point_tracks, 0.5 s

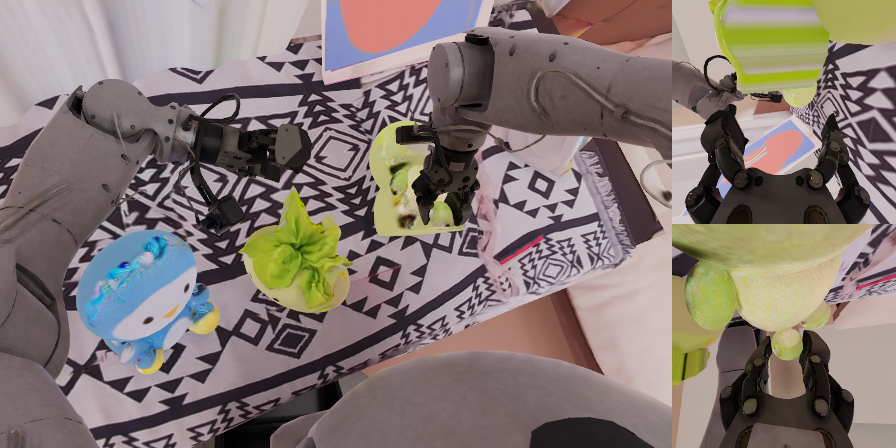R 162 -11 816, -5 74 68, 98 -10 19, 40. L -61 -86 751, 90 19 40, -43 20 88, 106. Camera 856, 26 -23 -94
0: (454.1, 154.8, 0.735)
1: (420.3, 219.2, 0.810)
2: (455.9, 215.3, 0.822)
10: (212.5, 144.6, 0.703)
11: (279.5, 177.3, 0.806)
12: (310.8, 151.0, 0.696)

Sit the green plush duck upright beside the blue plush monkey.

0: (458.7, 169.3, 0.727)
1: (434.0, 226.8, 0.813)
2: (445.8, 225.5, 0.817)
10: (212.4, 144.7, 0.703)
11: (279.5, 177.4, 0.806)
12: (310.7, 151.1, 0.696)
